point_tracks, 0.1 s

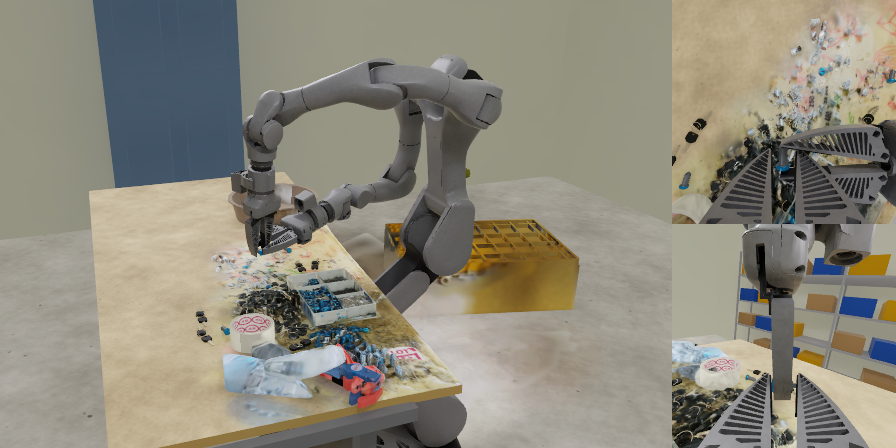R -202 62 1776, -64 38 -67, -77 -35 54, 32. L -208 66 1767, -7 88 47, 63 -32 71, 29. Camera 808, 0 -94 -34
0: (292.0, 230.1, 1.856)
1: (268.4, 250.6, 1.762)
2: (254.9, 243.5, 1.790)
10: (260.1, 208.8, 1.711)
11: (265.7, 245.3, 1.785)
12: (252.7, 251.7, 1.750)

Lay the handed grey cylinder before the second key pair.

0: (292.0, 230.2, 1.856)
1: (267.6, 250.2, 1.764)
2: (255.8, 244.0, 1.789)
10: (260.1, 209.3, 1.712)
11: (265.6, 245.6, 1.786)
12: (252.2, 252.0, 1.750)
